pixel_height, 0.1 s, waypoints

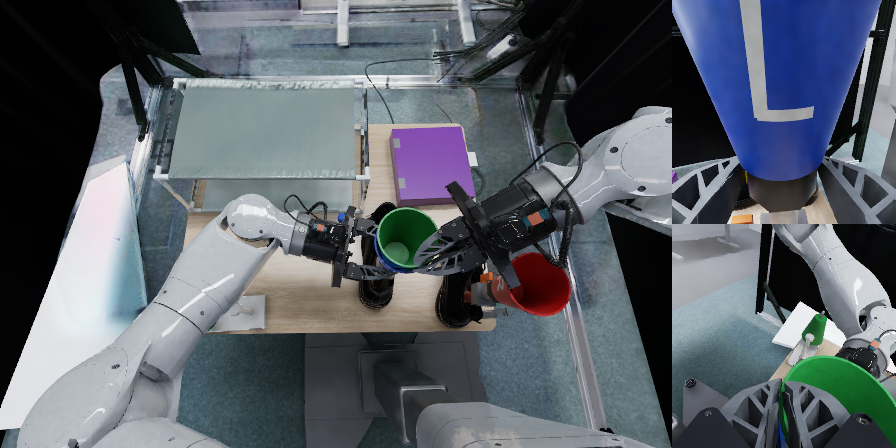R 121 427 87, -78 53 -34, -49 -16 86, 6. L 101 553 122, 96 16 -21, -21 2 -98, 46. Camera 792, 0 95 32, 100 0 0

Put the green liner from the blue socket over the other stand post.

R438251434501500500494 L392258239500499501455
